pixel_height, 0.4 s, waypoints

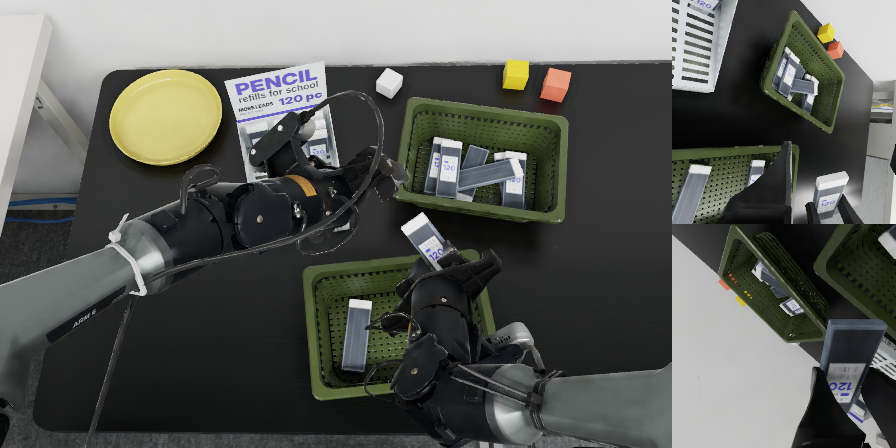R 94 664 257, 11 59 80, -76 57 -31, 31. L 17 616 325, 57 67 47, 70 -70 15, 75. Camera 847, -3 91 42, 100 4 0

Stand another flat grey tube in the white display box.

R441258185501500498489 L399222231471501509501
